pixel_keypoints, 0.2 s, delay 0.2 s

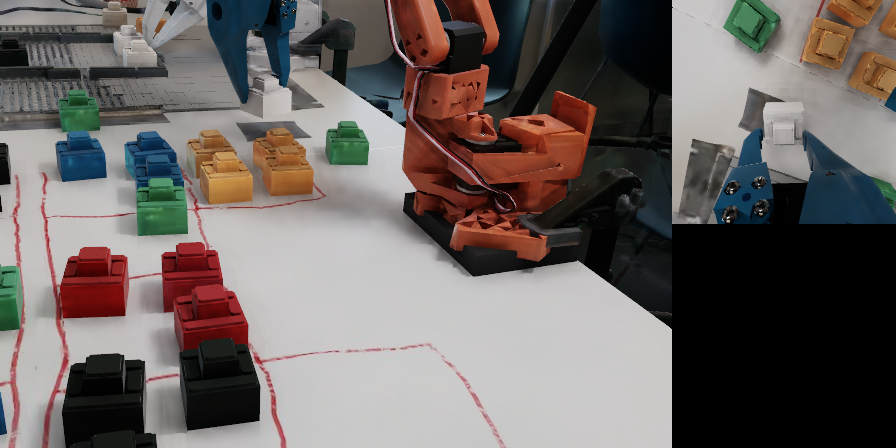R -69 -122 667, -6 89 45, -73 27 -63, 30. Camera 228, 6 -90 -43

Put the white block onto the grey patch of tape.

R436118538451300526417309541
